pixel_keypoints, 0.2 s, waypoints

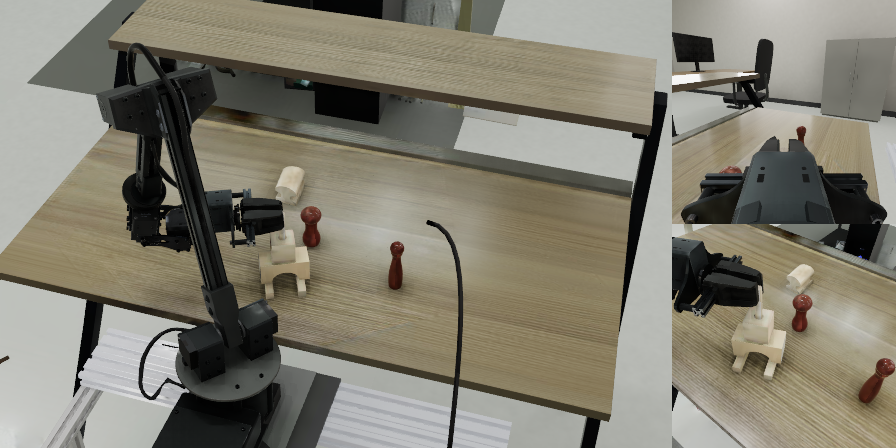R -75 -11 1131, 99 -9 8, 12 64 -76, 7. Camera 839, 0 -76 -65

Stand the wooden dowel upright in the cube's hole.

R341505503438485501440501506
